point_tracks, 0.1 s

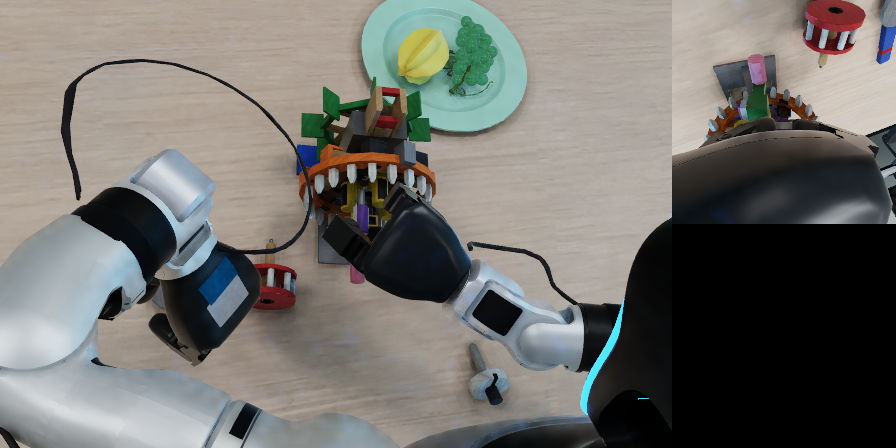R 28 5 678, -41 -16 90, -88 -19 -44, 13, tips -32 75 131, -33 95 124, -59 42 53. L -171 78 616, -76 18 62, 43 86 27, 15, tips 24 73 117, 24 95 119, 54 44 49. Camera 728, 19 -41 -89
0: (424.6, 252.3, 0.570)
1: (376.5, 232.1, 0.685)
2: (348.6, 226.1, 0.670)
3: (-0.032, 0.075, 0.131)
4: (-0.033, 0.095, 0.124)
5: (-0.059, 0.042, 0.053)
10: (239.5, 292.3, 0.541)
11: (163.0, 322.3, 0.620)
12: (144.5, 291.8, 0.611)
13: (0.024, 0.073, 0.117)
14: (0.024, 0.095, 0.119)
15: (0.054, 0.044, 0.049)

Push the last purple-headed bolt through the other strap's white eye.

0: (425.0, 244.6, 0.571)
1: (370.9, 224.9, 0.683)
2: (354.2, 221.4, 0.674)
10: (239.5, 292.4, 0.541)
11: (164.5, 324.8, 0.621)
12: (143.1, 289.5, 0.610)
